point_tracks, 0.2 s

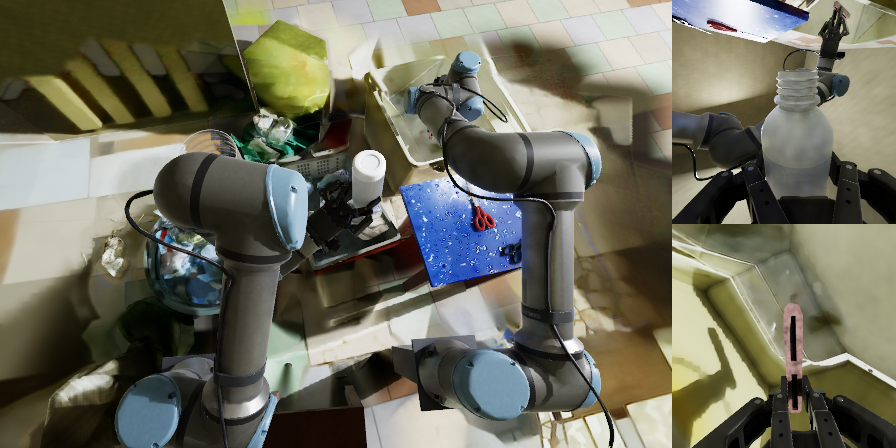R 365 -361 1221, -3 33 94, 99 12 0, 20. L 77 -83 761, 78 -62 5, -59 -71 40, 68. Camera 1333, 3 -32 -95
0: (443.4, 107.4, 1.107)
1: (427.1, 128.0, 1.221)
2: (437.6, 129.2, 1.221)
10: (329.0, 220.6, 0.756)
11: (357.4, 177.0, 0.779)
12: (380.7, 201.7, 0.744)

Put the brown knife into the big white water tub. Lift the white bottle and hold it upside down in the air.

0: (443.4, 107.4, 1.107)
1: (429.7, 128.2, 1.221)
2: (435.1, 128.8, 1.221)
10: (320.8, 216.3, 0.761)
11: (353.4, 176.8, 0.770)
12: (366.2, 191.0, 0.758)
